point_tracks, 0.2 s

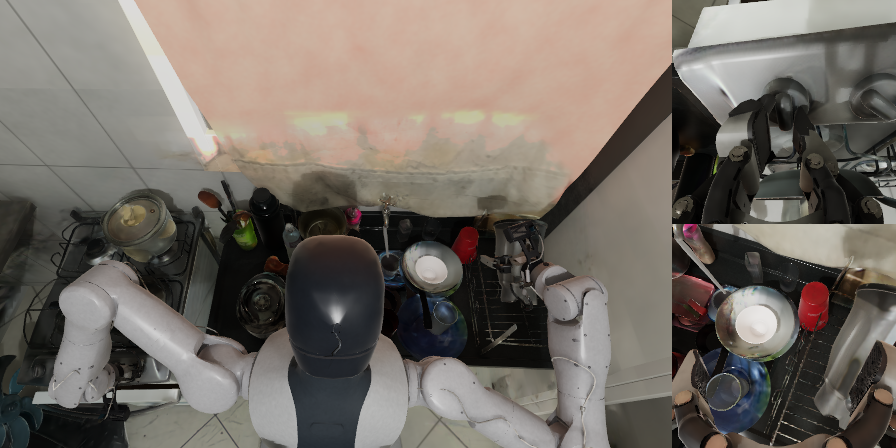R 453 71 997, -25 -36 90, 94 -29 15, 121. L -609 440 1099, 0 25 97, -100 -6 2, 13. Camera 1280, -1 -52 -85
0: (532.7, 270.3, 0.889)
1: (477.7, 257.4, 0.986)
2: (522.4, 242.1, 1.007)
10: (111.6, 375.1, 0.983)
11: (130.0, 368.6, 1.100)
12: (140.9, 369.2, 1.099)

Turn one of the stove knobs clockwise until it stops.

10: (111.3, 375.7, 0.982)
11: (130.2, 369.4, 1.098)
12: (139.9, 370.1, 1.097)
